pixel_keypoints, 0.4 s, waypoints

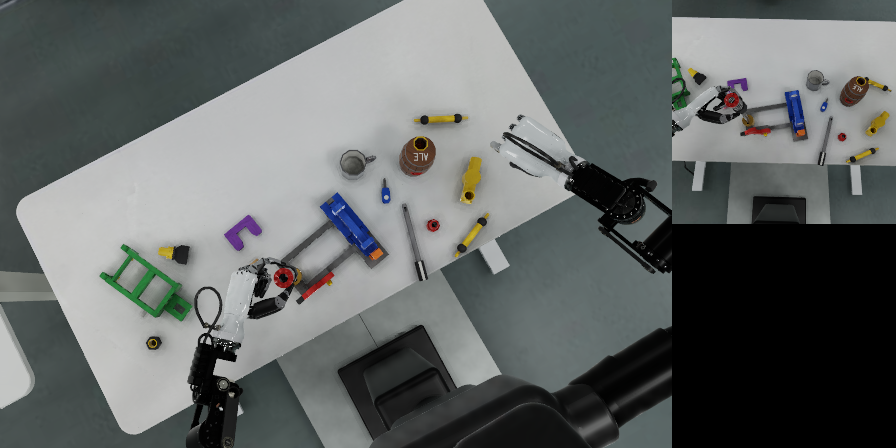R 321 -127 1162, -35 25 90, -73 -67 -10, 27, tips -67 133 179, -67 175 195, -65 125 143, -84 131 131, -103 137 120. L -97 101 1209, 92 -37 14, -38 -93 0, 35, tips 38 109 195, 41 177 210, 45 124 155, 66 127 146, 87 134 139. Camera 1395, 0 -11 -99

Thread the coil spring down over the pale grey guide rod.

R710364500678415500659386500t500500500i500500500 L395607497450568506454581504i500500500
